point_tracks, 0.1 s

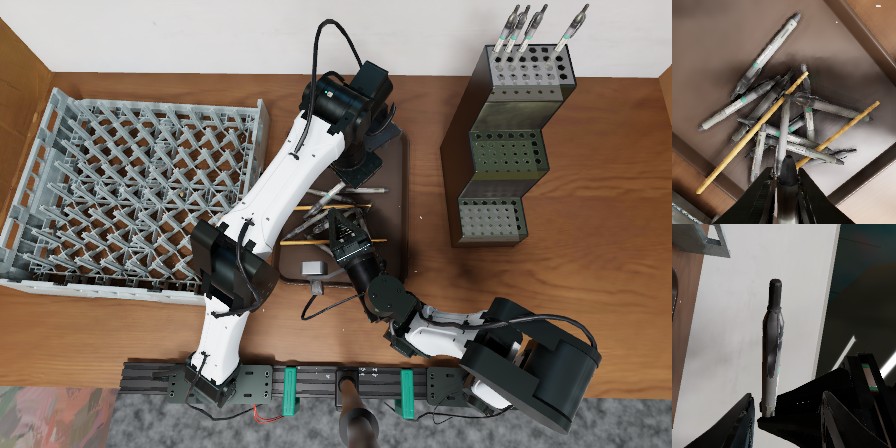R 2 -13 749, -43 -86 28, -17 -23 -96, 30. L 32 -93 773, 14 24 96, 66 70 -27, 10. Camera 906, -1 -34 -94
0: (367.2, 276.7, 0.715)
1: (339.5, 220.3, 0.773)
2: (334.8, 213.4, 0.725)
10: (346.1, 146.7, 0.658)
11: (358.9, 179.0, 0.769)
12: (348.1, 168.2, 0.777)

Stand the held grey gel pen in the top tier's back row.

0: (367.1, 276.3, 0.720)
1: (339.7, 220.5, 0.779)
2: (334.5, 213.6, 0.730)
10: (346.1, 146.0, 0.644)
11: (358.6, 176.1, 0.757)
12: (351.3, 168.7, 0.763)
